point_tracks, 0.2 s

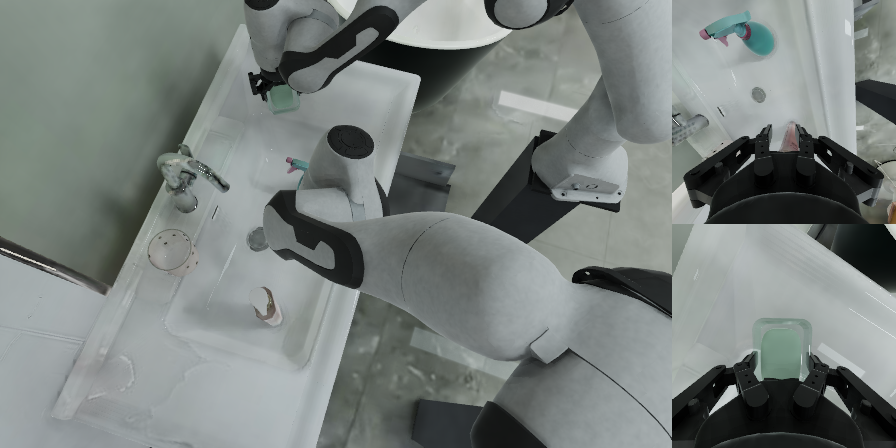R -136 -327 1111, -2 26 96, 98 -21 7, 73. L -65 16 914, -26 41 87, 81 59 -3, 38. Camera 963, 0 -35 -94
0: (276.5, 64.9, 0.996)
1: (263.7, 97.5, 1.108)
2: (300.1, 90.5, 1.115)
10: (317.8, 205.9, 0.810)
11: (315.8, 240.1, 0.913)
12: (293.3, 223.5, 0.915)

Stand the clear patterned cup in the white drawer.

0: (276.6, 64.9, 0.996)
1: (271.5, 96.0, 1.110)
2: (292.4, 92.0, 1.113)
10: (281.2, 209.4, 0.793)
11: (283.8, 244.7, 0.896)
12: (262.5, 226.4, 0.901)
